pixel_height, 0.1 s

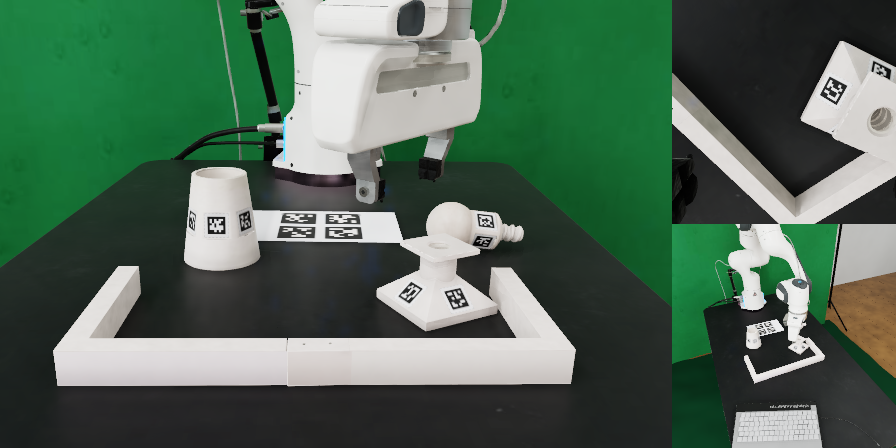R 58 125 528, -1 100 2, 61 -1 79, 80. Camera 265, 1 30 95, 100 -2 0

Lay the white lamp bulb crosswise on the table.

R406174139500497500500
